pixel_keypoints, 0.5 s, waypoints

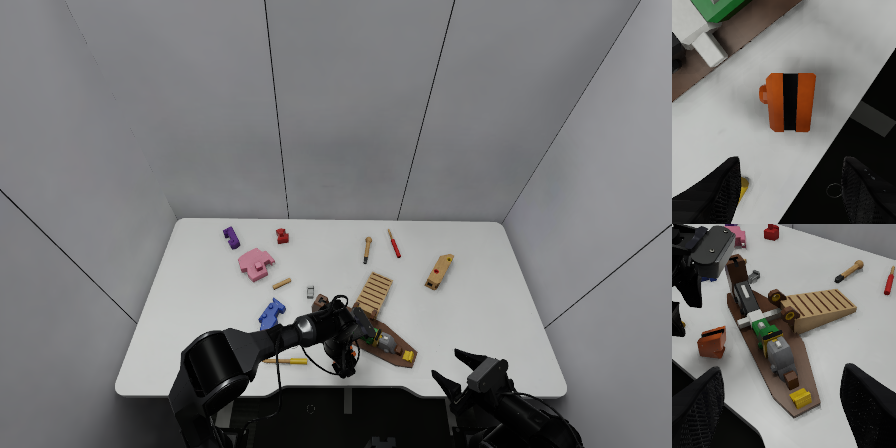R 240 301 736, -56 -27 79, 79 -46 40, 63. L 1 331 867, -2 63 78, 48 69 -55, 55. Camera 970, 2 -63 -77

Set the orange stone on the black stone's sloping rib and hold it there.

R664767500598730498625691502 L500686569506731560492690562
